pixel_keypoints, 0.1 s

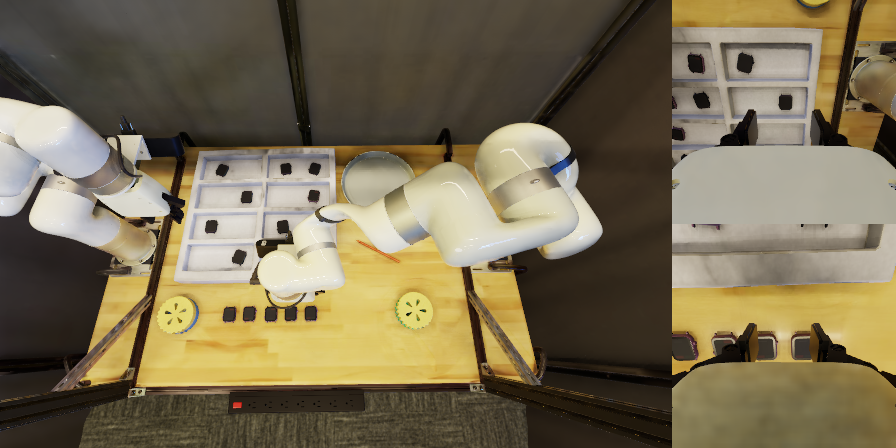R -102 193 802, 1 37 93, 100 -1 -1, 53. L -385 -17 665, 0 38 93, -100 2 -1, 54. Camera 886, 0 -37 -93

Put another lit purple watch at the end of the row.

R437546546431561540459565538 L297451500312489500348488500
